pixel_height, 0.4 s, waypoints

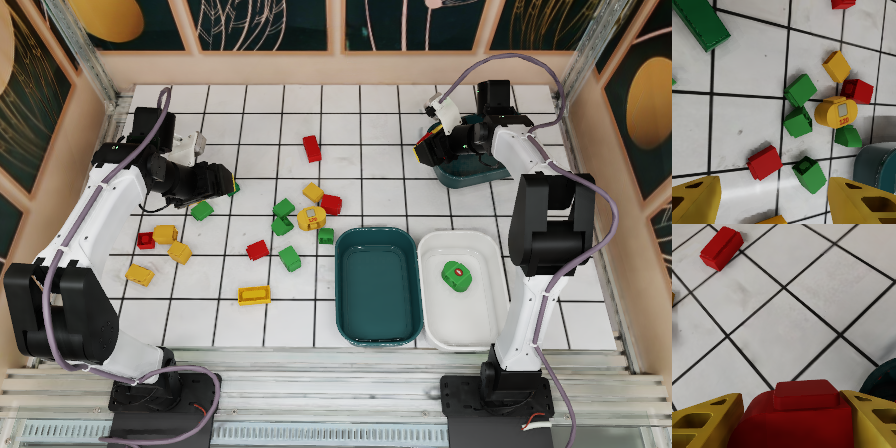R 182 844 659, -61 67 43, 66 13 74, 47. L -239 792 508, 39 86 34, 91 -42 4, 53. Camera 964, -1 88 48, 100 1 0

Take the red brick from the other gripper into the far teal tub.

R455147102479523482455 L185211156496491514501
